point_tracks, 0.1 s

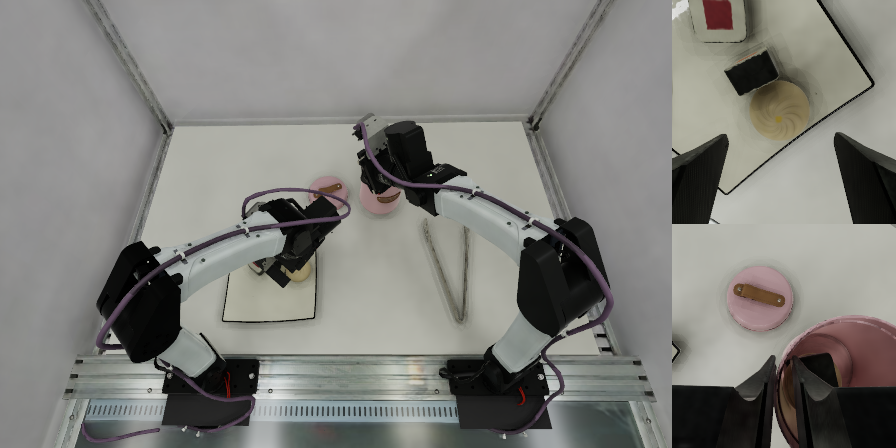R 69 -113 840, -52 -30 80, 75 -60 27, 11. L -95 84 829, -27 16 95, 61 -73 30, 85. Camera 846, -3 -50 -87
0: (400.5, 186.2, 0.744)
1: (361.0, 178.6, 0.836)
2: (370.7, 171.2, 0.844)
10: (304.4, 256.5, 0.716)
11: (308.9, 243.5, 0.845)
12: (279.2, 278.7, 0.813)

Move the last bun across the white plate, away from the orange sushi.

0: (396.7, 190.4, 0.758)
1: (361.9, 185.5, 0.857)
2: (368.4, 181.5, 0.864)
10: (305.7, 257.7, 0.716)
11: (309.0, 244.3, 0.846)
12: (280.2, 280.7, 0.813)
